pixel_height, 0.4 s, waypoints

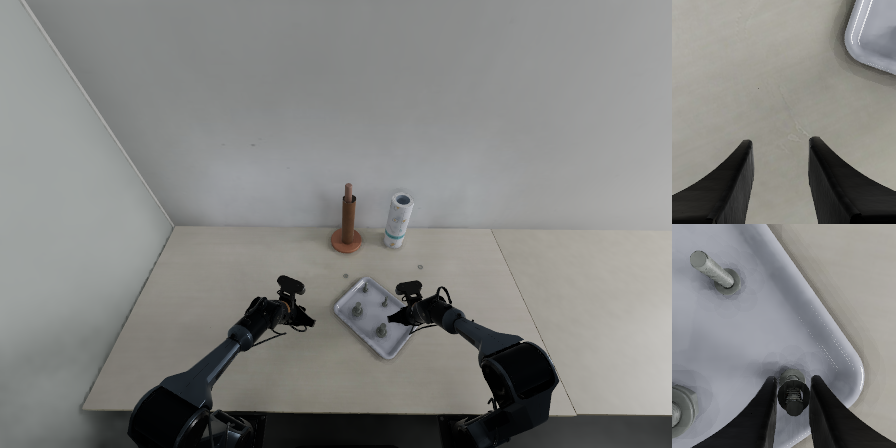R 236 892 377, -5 95 32, 99 0 17, 19. L -121 816 360, 18 89 41, 92 0 -40, 32. Camera 952, 0 75 66, 100 0 0

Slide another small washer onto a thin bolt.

R407318047499500500497 L296312135500500500501
